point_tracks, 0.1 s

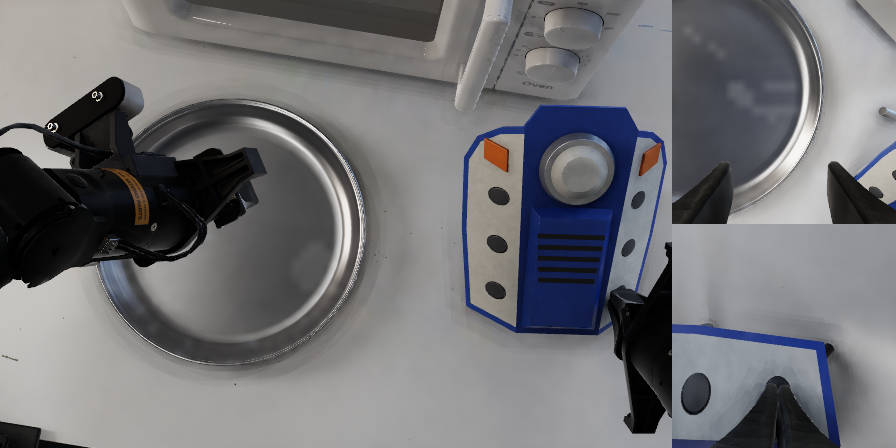R 251 68 835, -13 -38 91, -9 92 37, 0. L -96 -14 760, 40 -4 91, 83 -40 -38, 50. Camera 893, 0 -22 -98
0: (690.5, 375.3, 0.725)
1: (628.7, 291.8, 0.831)
2: (623.9, 312.4, 0.839)
10: (122.0, 209.4, 0.651)
11: (249.6, 187.4, 0.747)
12: (180.2, 223.9, 0.774)

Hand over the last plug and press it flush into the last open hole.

0: (693.2, 380.3, 0.714)
1: (633.6, 271.2, 0.811)
2: (618.5, 334.6, 0.834)
10: (121.9, 209.3, 0.651)
11: (249.6, 187.2, 0.747)
12: (180.0, 224.0, 0.774)
